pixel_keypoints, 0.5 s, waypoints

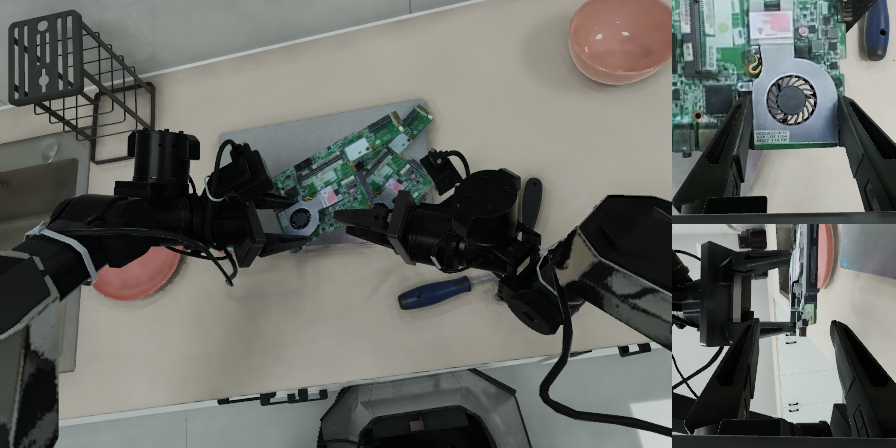R 19 0 620, -90 -15 41, 34 37 87, 40. L -56 -3 639, 81 0 58, 35 80 -48, 50. Camera 720, -18 -33 -93

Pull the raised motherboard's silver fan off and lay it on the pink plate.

R594520515492483513509512517 L366496500460510516452482485
